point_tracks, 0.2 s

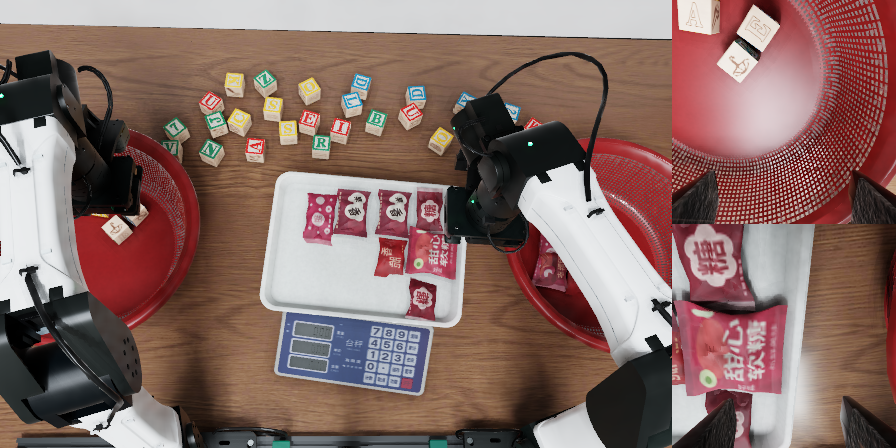R 187 15 799, -3 34 94, 100 6 1, 50. L -303 -22 773, -3 35 93, 100 0 4, 62. Camera 913, 4 -35 -94
0: (495.4, 203.1, 0.686)
1: (445.0, 233.4, 0.798)
2: (495.0, 236.6, 0.799)
10: (77.4, 168.1, 0.661)
11: (142.7, 207.8, 0.775)
12: (81.0, 207.6, 0.772)

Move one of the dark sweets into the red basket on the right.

0: (432.8, 201.9, 0.693)
1: (389.8, 231.7, 0.806)
2: (443.1, 239.9, 0.804)
10: (77.4, 168.1, 0.661)
11: (142.6, 207.7, 0.775)
12: (81.1, 207.5, 0.772)
